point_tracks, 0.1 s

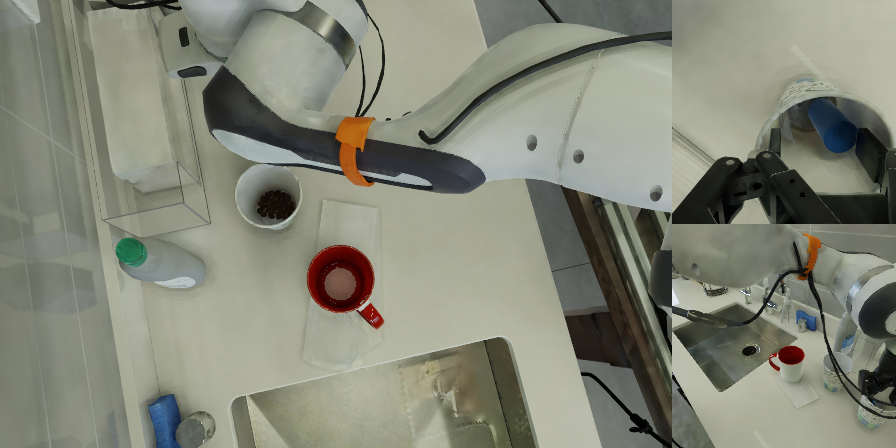R -95 -174 829, 3 15 99, 83 54 -11, 55. Camera 889, 0 -17 -99
0: (252.2, 60.0, 0.710)
1: (244.1, 82.9, 0.833)
2: (289.0, 111.1, 0.825)

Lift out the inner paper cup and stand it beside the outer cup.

0: (255.7, 63.3, 0.719)
1: (245.1, 87.2, 0.840)
2: (289.6, 114.3, 0.834)
